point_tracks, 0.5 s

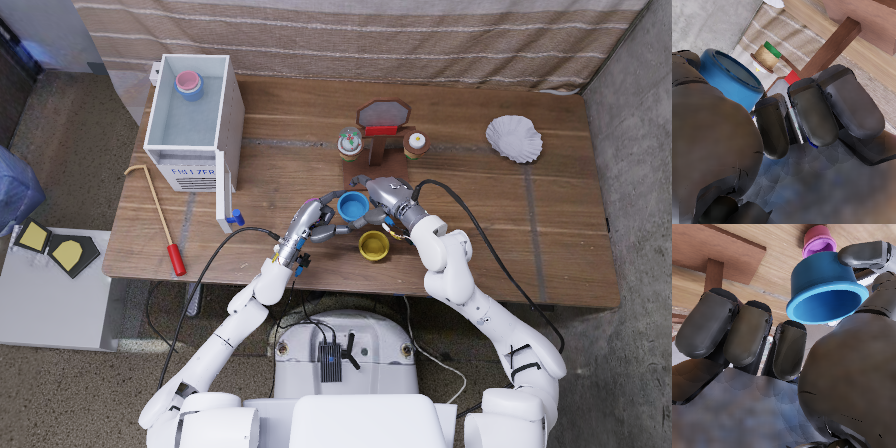R 53 -41 1070, -46 28 84, -9 93 -36, 90, tips -62 -113 233, -66 -220 233, -22 -142 136, 2 -144 130, 17 -149 127. L 40 -27 1105, 96 -1 29, -13 -91 40, 59, tips -78 136 216, -80 209 217, -40 149 120, -16 154 117, 1 158 112. Camera 1221, 1 -38 -93
0: (385.3, 189.7, 0.969)
1: (359.6, 186.6, 1.090)
2: (356.2, 228.3, 1.050)
3: (-0.062, -0.113, 0.233)
4: (-0.066, -0.220, 0.233)
5: (-0.022, -0.142, 0.136)
6: (0.002, -0.144, 0.130)
7: (0.017, -0.149, 0.127)
10: (305.2, 213.4, 1.071)
11: (349.9, 199.2, 1.121)
12: (354.5, 227.5, 1.090)
13: (-0.078, 0.136, 0.216)
14: (-0.080, 0.209, 0.217)
15: (-0.040, 0.149, 0.120)
16: (-0.016, 0.154, 0.117)
17: (0.001, 0.158, 0.112)

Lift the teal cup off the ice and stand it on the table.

0: (384.8, 191.5, 0.976)
1: (358.7, 194.8, 1.090)
2: (356.5, 222.9, 1.063)
3: (-0.059, -0.122, 0.234)
4: (-0.061, -0.210, 0.235)
10: (305.2, 213.4, 1.071)
11: (350.4, 201.8, 1.118)
12: (354.0, 224.6, 1.092)
